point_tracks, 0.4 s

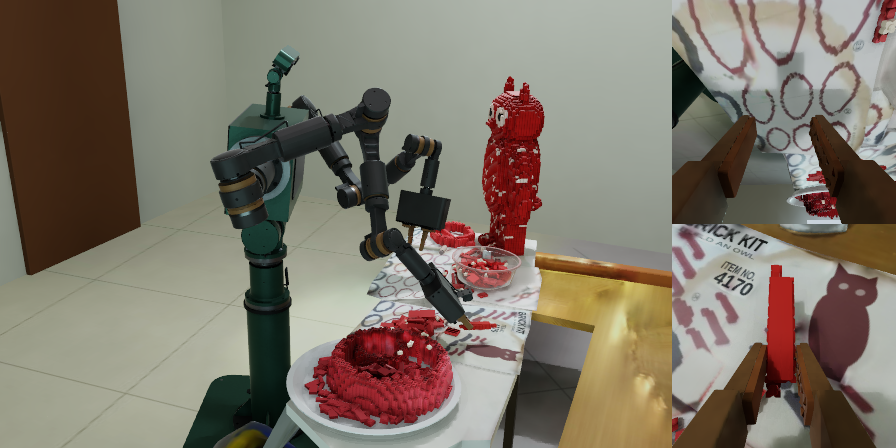R 307 231 1605, 64 71 29, 5 34 -94, 15. L 226 60 1944, -19 98 6, 84 20 -51, 30. Base. Camera 816, 0 -94 -34
0: (436.1, 287.6, 1.570)
1: (465.1, 318.9, 1.622)
2: (468.5, 326.0, 1.589)
10: (423.9, 203.8, 1.937)
11: (423.4, 247.0, 1.932)
12: (407.7, 243.3, 1.957)
base: (0.000, 0.000, 0.000)

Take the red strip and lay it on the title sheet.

0: (437.9, 292.0, 1.574)
1: (466.9, 323.6, 1.623)
2: (469.8, 329.6, 1.596)
10: (423.9, 203.9, 1.937)
11: (423.4, 247.1, 1.932)
12: (407.7, 243.4, 1.957)
base: (0.000, 0.000, 0.001)
